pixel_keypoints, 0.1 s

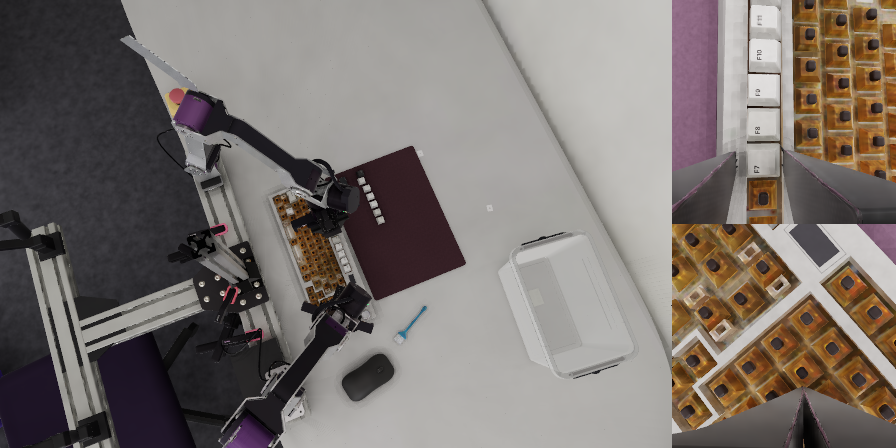R 10 209 1150, 8 -1 100, 95 30 -7, 0. L -8 15 1183, 21 50 84, -92 38 1, 24. Camera 1201, 0 -24 -97

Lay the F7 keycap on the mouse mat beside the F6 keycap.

L485471500490513500503505500
